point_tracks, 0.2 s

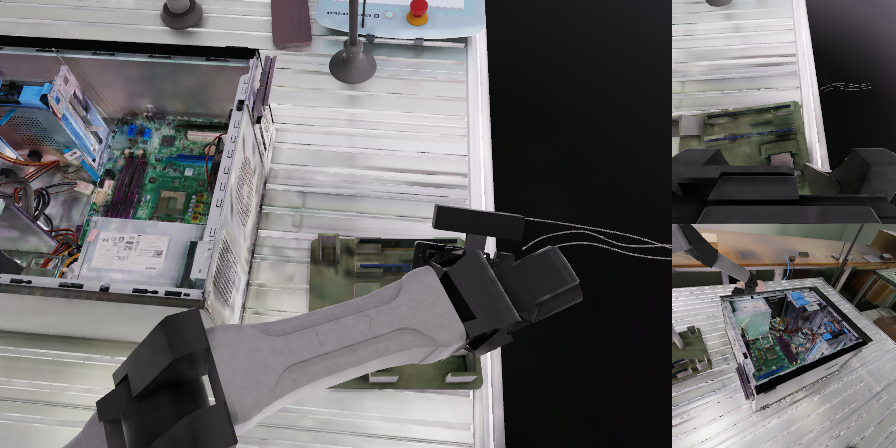R 141 112 672, 8 -11 99, 99 14 -6, 63. Camera 676, -2 -45 -89
0: (459.7, 342.6, 0.553)
1: (412.9, 306.3, 0.674)
2: (477.4, 315.7, 0.669)

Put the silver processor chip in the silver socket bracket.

0: (458.8, 341.7, 0.554)
1: (411.9, 305.8, 0.675)
2: (476.7, 314.7, 0.670)
